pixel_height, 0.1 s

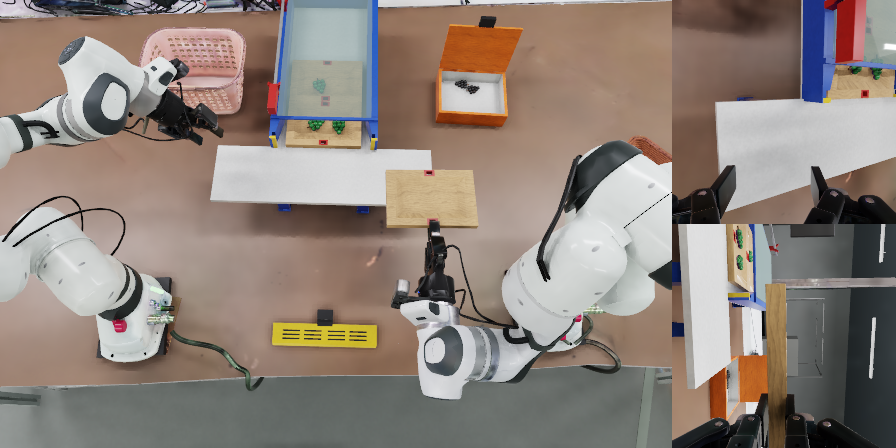R 203 1010 397, 4 1 100, 0 -100 1, 16. L -315 1005 635, 50 87 0, 87 -50 -2, 66. Camera 1267, -1 93 38, 100 1 0

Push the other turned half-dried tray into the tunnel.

R434229257500500500484 L209138268499502496499
